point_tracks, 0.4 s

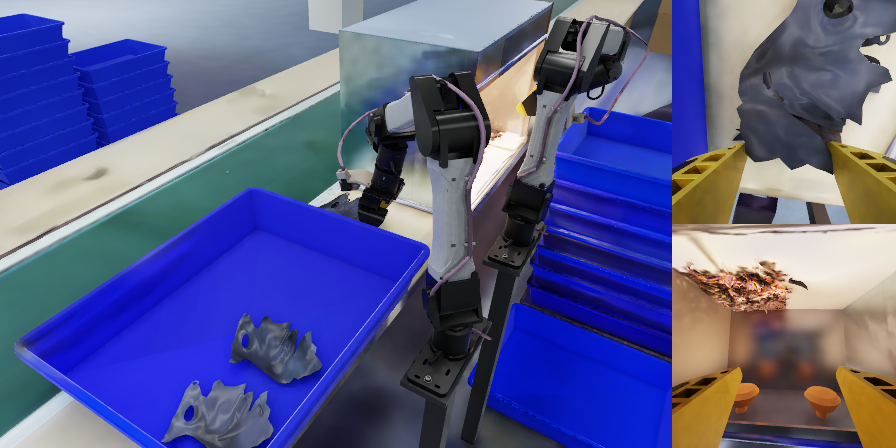R 475 -305 1251, -67 19 71, -56 50 -66, 94. L 89 -16 1131, -15 77 62, 36 -54 76, 78. Camera 686, -1 -83 -56
0: (576.6, 82.2, 1.165)
1: (534.4, 93.4, 1.289)
2: (520.3, 109.2, 1.213)
10: (387.4, 172.4, 1.057)
11: (382.2, 205.8, 1.169)
12: (369.0, 228.9, 1.094)

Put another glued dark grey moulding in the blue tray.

0: (576.6, 82.1, 1.165)
1: (534.4, 93.3, 1.289)
2: (520.3, 109.2, 1.213)
10: (387.5, 172.3, 1.057)
11: (380.6, 208.2, 1.160)
12: (370.7, 225.9, 1.103)
